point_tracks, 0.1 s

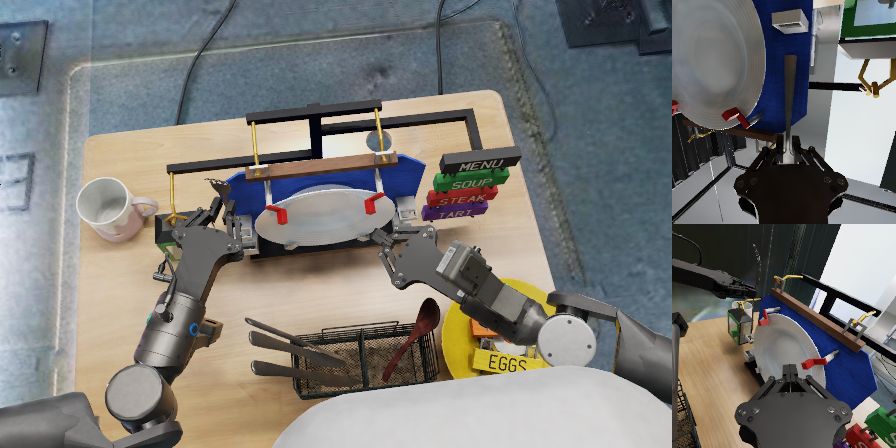R 55 15 732, -80 -48 37, 53 -85 5, 0. L -147 -23 728, 24 -83 50, -97 -23 8, 11. Camera 912, 0 -36 -93
0: (457.3, 282.6, 0.688)
1: (373.4, 242.1, 0.731)
2: (381.3, 229.2, 0.732)
10: (190.4, 287.6, 0.667)
11: (212.8, 203.7, 0.729)
12: (235.6, 209.1, 0.727)

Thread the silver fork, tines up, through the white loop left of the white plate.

0: (457.2, 282.7, 0.688)
1: (373.3, 242.1, 0.731)
2: (381.3, 229.3, 0.732)
10: (191.6, 289.0, 0.674)
11: (217.8, 206.6, 0.735)
12: (232.2, 210.0, 0.733)
